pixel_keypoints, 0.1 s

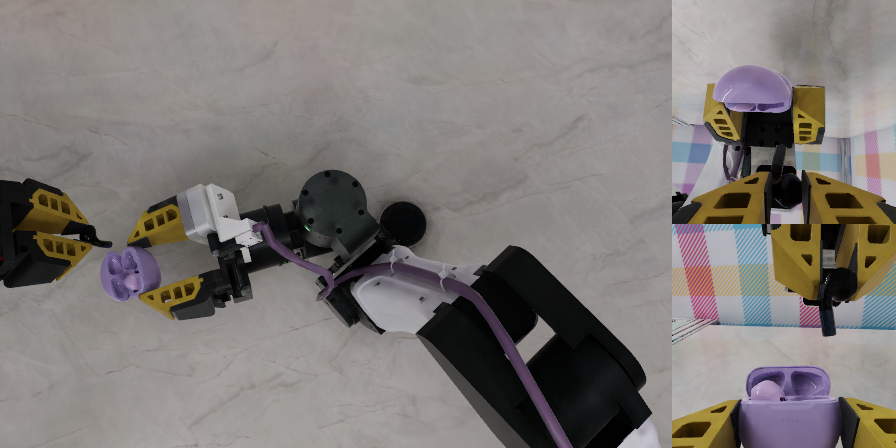R -174 42 708, -96 25 -15, -29 -91 29, 49. L -219 11 654, 74 7 67, -23 -91 34, 16. Camera 780, 0 -29 -96

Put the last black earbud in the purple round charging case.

R437519498313590506306549488 L120518516251520511254552518
